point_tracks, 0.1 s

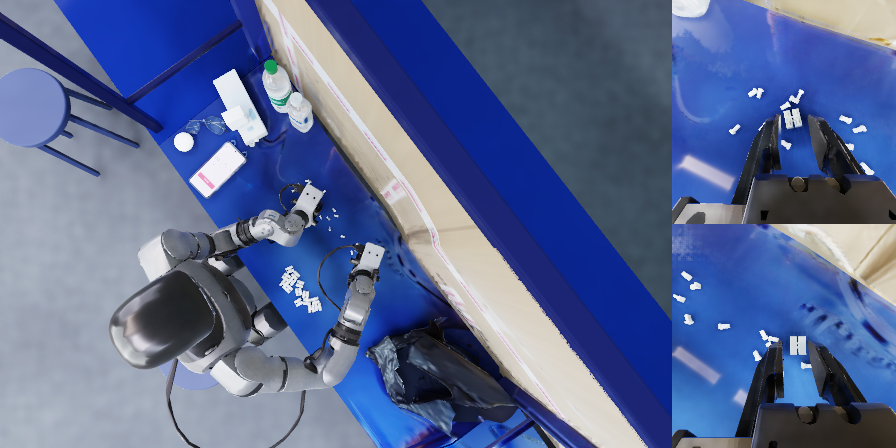R 87 86 985, 17 -47 87, 94 33 -1, 27. L -59 -67 993, 32 -51 80, 86 51 -3, 29. Camera 1003, 0 -5 -100
0: (363.0, 281.3, 0.881)
1: (359.5, 252.1, 0.985)
2: (375.4, 257.7, 0.985)
10: (297.5, 221.6, 0.898)
11: (322.7, 204.4, 0.993)
12: (307.5, 195.5, 0.994)

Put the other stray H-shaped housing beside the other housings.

0: (362.8, 281.2, 0.887)
1: (359.7, 252.5, 0.991)
2: (375.2, 257.8, 0.990)
10: (297.1, 221.7, 0.904)
11: (321.7, 204.4, 0.999)
12: (307.0, 195.7, 1.000)
